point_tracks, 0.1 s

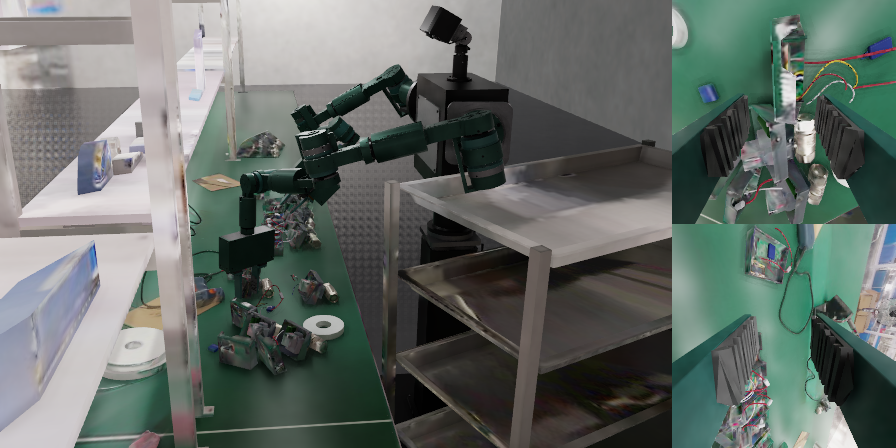R -155 -60 2142, -70 69 20, -71 -64 -28, 34. L -238 177 1764, -6 94 33, 70 -20 69, 45. Camera 891, 0 -94 -34
0: (313.8, 179.6, 2.118)
1: (294.4, 211.0, 2.149)
2: (282.1, 200.1, 2.134)
10: (247.2, 248.6, 1.724)
11: (256.3, 287.3, 1.786)
12: (236.9, 293.8, 1.741)

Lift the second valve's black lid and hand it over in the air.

0: (313.4, 179.5, 2.121)
1: (293.7, 210.7, 2.151)
2: (281.7, 200.0, 2.137)
10: (247.5, 251.7, 1.730)
11: (256.6, 290.1, 1.792)
12: (237.0, 296.7, 1.747)
